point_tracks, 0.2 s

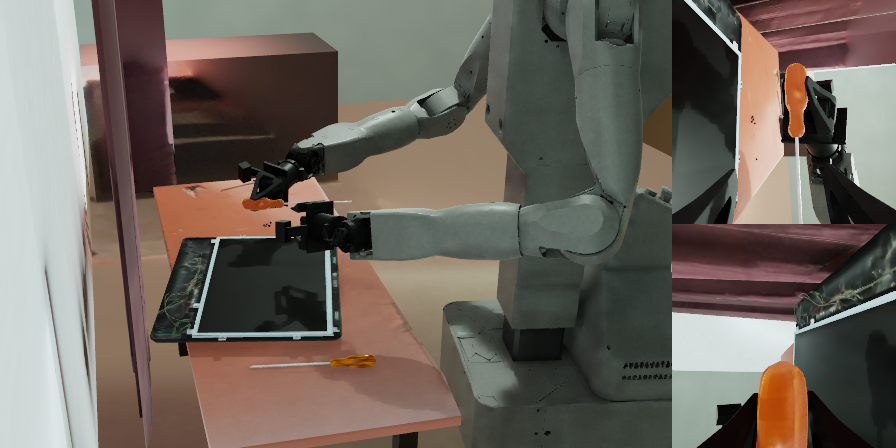R -183 -49 1946, -50 50 -71, -4 80 60, 29. L -83 -6 1829, -58 -14 80, -1 -98 -18, 52. Base. Camera 877, 0 -92 -39
0: (283.8, 177.6, 2.031)
1: (255.0, 193.3, 1.932)
2: (255.4, 211.1, 1.961)
10: (329.4, 229.2, 1.733)
11: (296.6, 204.4, 1.823)
12: (297.1, 237.8, 1.835)
base: (0.000, 0.000, 0.000)

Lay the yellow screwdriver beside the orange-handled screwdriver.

0: (286.5, 180.5, 2.025)
1: (257.7, 200.6, 1.933)
2: (258.0, 208.0, 1.945)
10: (328.7, 228.9, 1.740)
11: (296.0, 202.2, 1.827)
12: (296.6, 235.8, 1.843)
